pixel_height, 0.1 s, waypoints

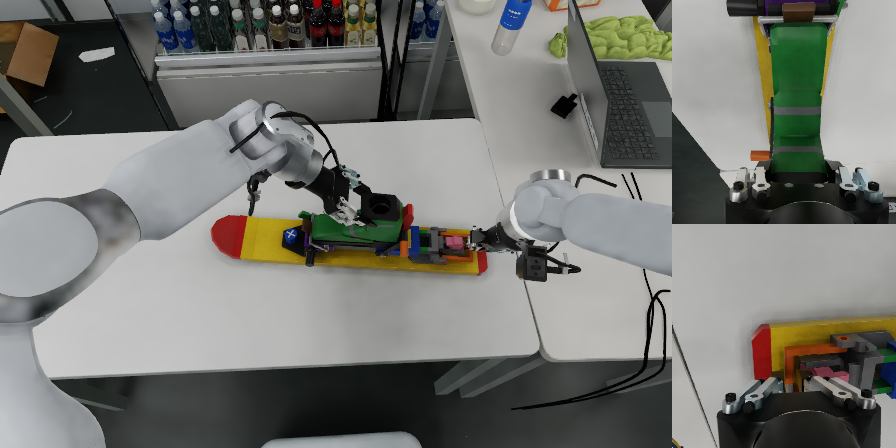R 283 866 400, -15 95 27, -98 -17 6, 14. L 70 738 416, 71 71 -4, 6 0 100, 54. Camera 896, 0 88 47, 100 0 0

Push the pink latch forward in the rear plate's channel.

R472248038500500500501 L373212158500501499488
